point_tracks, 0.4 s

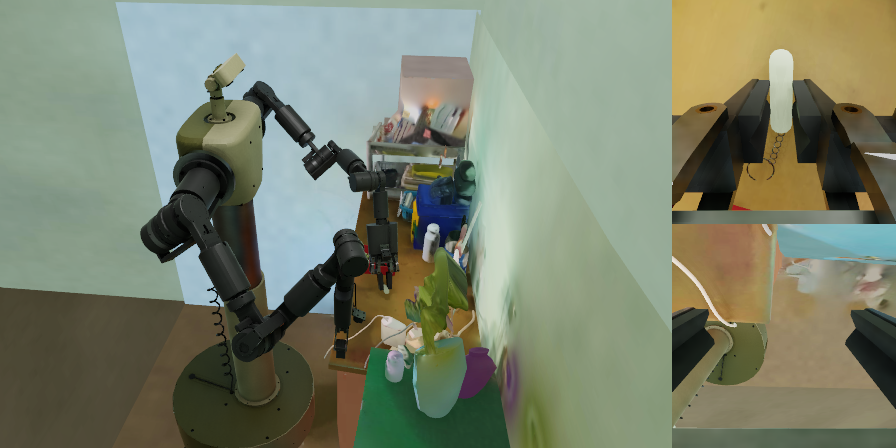R 17 313 1313, -2 81 58, -10 58 -81, 78. L 158 196 1615, 7 98 17, -99 9 -13, 14. Camera 1110, 0 -83 -56
0: (343.6, 310.7, 1.243)
1: (344.1, 329.3, 1.352)
2: (340.7, 358.0, 1.273)
10: (383.1, 248.4, 1.594)
11: (379.8, 285.1, 1.613)
12: (390.2, 283.9, 1.617)

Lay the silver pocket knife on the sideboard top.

10: (383.0, 249.8, 1.597)
11: (378.0, 286.6, 1.615)
12: (391.9, 285.1, 1.621)
